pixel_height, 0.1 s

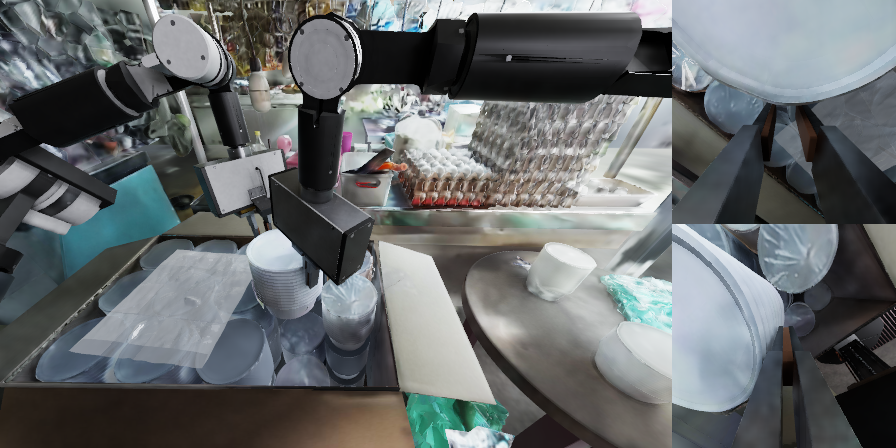R -40 281 259, -11 99 11, 69 16 -71, 0. L -144 281 368, 11 99 -11, -72 0 -69, 17. Base. Camera 450, 0 55 83, 100 0 0

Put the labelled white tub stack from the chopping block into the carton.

R312283158500500500500 L266242158500500500499 B500500500
